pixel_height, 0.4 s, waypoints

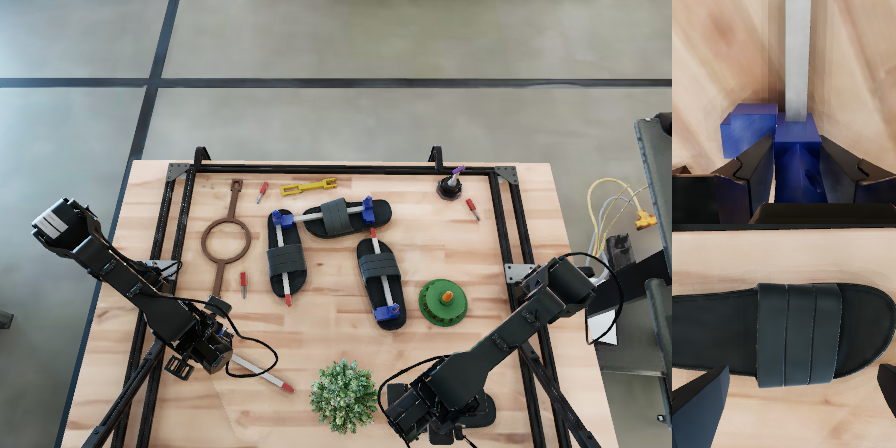R 194 935 39, 10 99 -12, -100 9 -1, 78. L -298 1020 176, -2 100 1, -46 0 -89, 22. Camera 1054, 0 90 43, 100 0 0

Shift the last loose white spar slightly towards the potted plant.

R430407092500500500501 L207342034500500500515
